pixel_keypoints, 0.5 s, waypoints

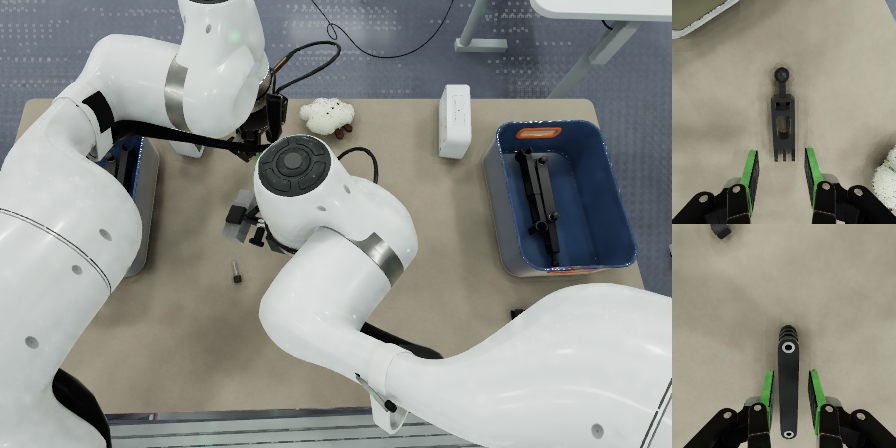R -37 63 685, -3 33 94, 25 -91 33, 35. L -136 -143 759, -2 35 94, 60 -75 29, 45. Camera 717, 3 -33 -94

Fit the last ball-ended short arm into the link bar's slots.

R500528437485575450498535448 L421341538442377533419414532
